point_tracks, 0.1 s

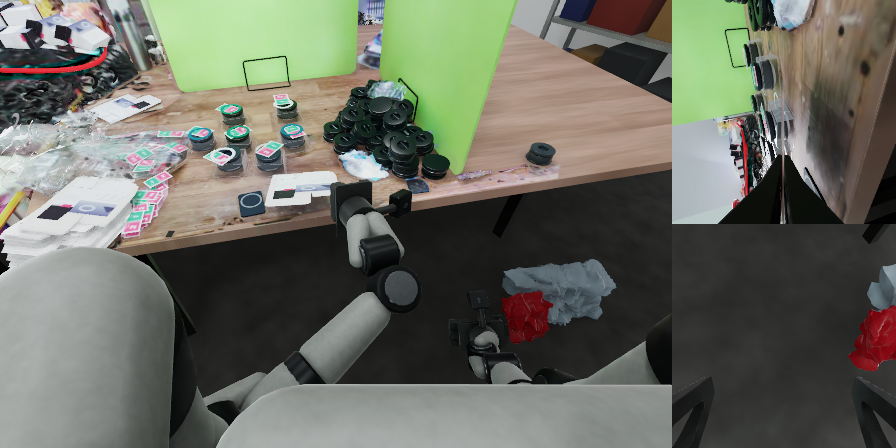R 356 257 873, 12 -9 99, 98 -13 -13, 90. L 5 -61 647, -30 -44 84, 4 88 47, 1. Base. Camera 491, 0 -70 -72
0: (486.2, 341.6, 0.754)
1: (449.9, 323.5, 0.880)
2: (493.0, 319.7, 0.866)
10: (361.1, 219.2, 0.545)
11: (338.7, 197.7, 0.652)
12: (338.3, 187.6, 0.642)
base: (0.000, 0.000, 0.000)

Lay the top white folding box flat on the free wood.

0: (486.2, 341.5, 0.754)
1: (449.9, 323.4, 0.880)
2: (493.0, 319.6, 0.866)
10: (361.2, 220.7, 0.549)
11: (339.9, 199.4, 0.656)
12: (339.5, 189.9, 0.647)
